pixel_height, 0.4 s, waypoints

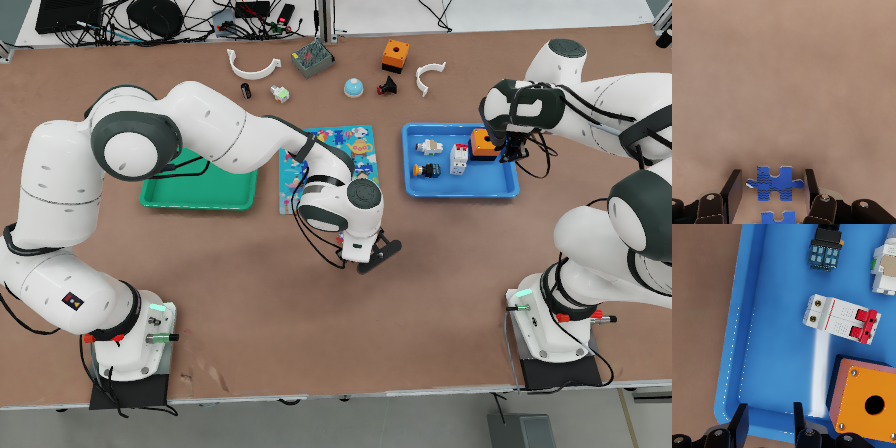R 433 924 621, 0 100 0, -18 0 98, 36. L 49 1066 391, 0 100 0, -83 0 -55, 49. Camera 1076, -1 91 41, 100 1 0

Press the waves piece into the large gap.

R502154152500500500501 L359253015499500500483
